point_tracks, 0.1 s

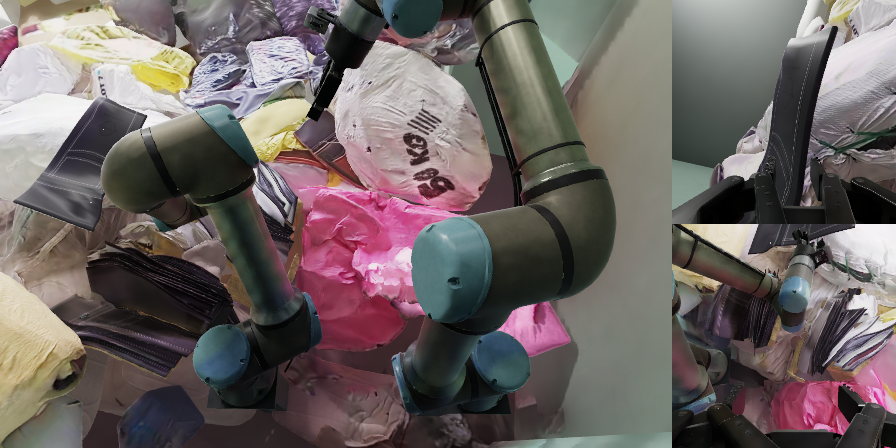R -42 -237 794, -47 61 64, 10 -68 73, 87. L -555 -178 1041, -93 -9 35, 32 22 92, 36. Camera 1140, -1 -50 -87
0: (343.3, 54.9, 0.717)
1: (311.4, 120.3, 0.755)
2: (318.7, 95.7, 0.832)
10: (163.0, 158.5, 0.999)
11: (136.3, 161.1, 1.067)
12: (119.2, 153.0, 1.015)

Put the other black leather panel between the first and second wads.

0: (343.4, 55.0, 0.717)
1: (311.4, 120.4, 0.754)
2: (318.7, 95.7, 0.832)
10: (161.9, 158.7, 1.000)
11: (135.4, 161.4, 1.068)
12: (118.1, 153.2, 1.016)
